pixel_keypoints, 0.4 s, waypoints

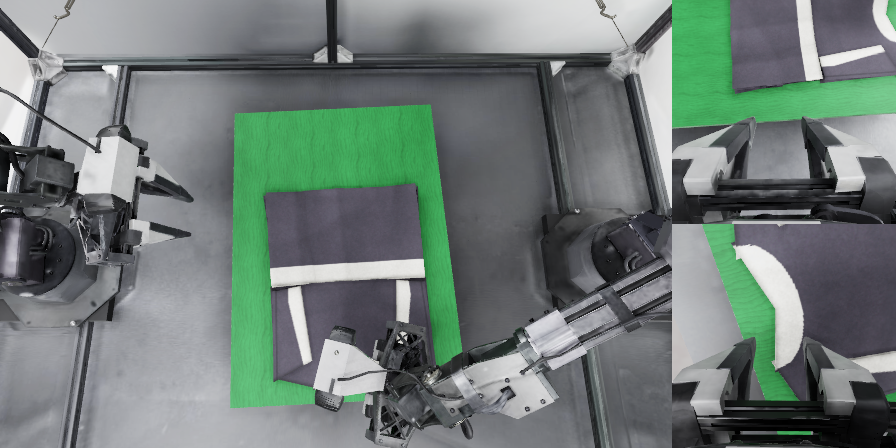R 57 223 662, -24 22 95, 22 -94 27, 42. L -200 -11 587, 64 19 75, 0 97 -25, 41. Camera 799, 0 -29 -96

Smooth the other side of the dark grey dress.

R573742499537758499545698498 L255450514347524505353453512
